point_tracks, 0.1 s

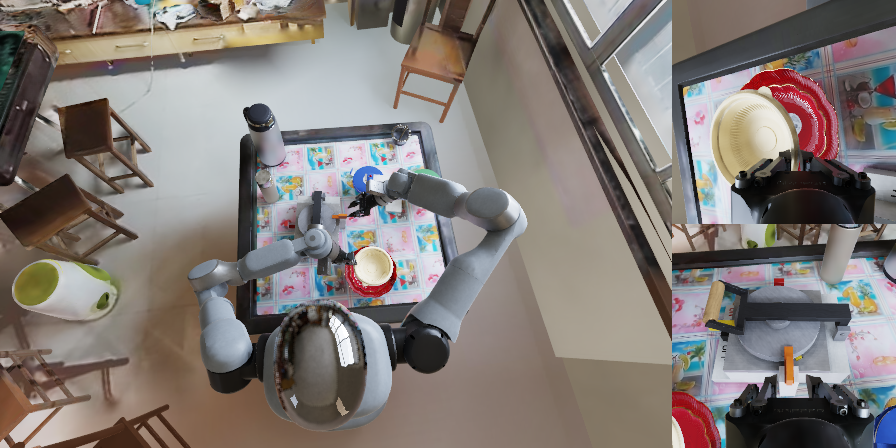R 52 -48 1288, -57 26 78, 3 -94 34, 34. L 73 156 1263, 48 33 81, -88 9 47, 11. Camera 1361, 0 -34 -94
0: (368.7, 202.2, 1.194)
1: (349.1, 218.1, 1.279)
2: (349.3, 205.5, 1.297)
10: (340.4, 256.6, 1.165)
11: (351.1, 264.5, 1.270)
12: (358.5, 264.2, 1.255)

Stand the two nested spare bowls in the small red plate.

0: (368.8, 202.2, 1.194)
1: (349.1, 218.3, 1.278)
2: (349.4, 205.3, 1.297)
10: (340.1, 259.1, 1.188)
11: (351.9, 266.9, 1.290)
12: (356.5, 266.7, 1.280)
